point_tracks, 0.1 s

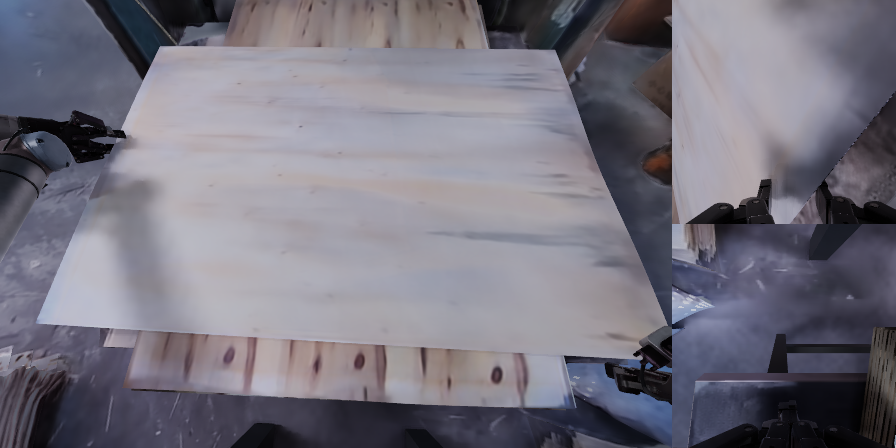R 516 272 501, 2 23 97, -100 -4 3, 0. L -577 -221 719, 64 -14 75, -52 64 57, 39. Camera 665, -1 -39 -92
0: (697.2, 396.0, 0.384)
1: (619.8, 370.8, 0.500)
2: (608.4, 370.3, 0.501)
10: (55.3, 136.7, 0.629)
11: (118.7, 150.0, 0.736)
12: (120.3, 132.0, 0.702)

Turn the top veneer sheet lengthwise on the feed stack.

0: (696.4, 395.3, 0.385)
1: (619.1, 370.4, 0.501)
2: (608.1, 369.8, 0.502)
10: (56.6, 136.5, 0.627)
11: (120.0, 149.3, 0.734)
12: (121.5, 132.3, 0.702)
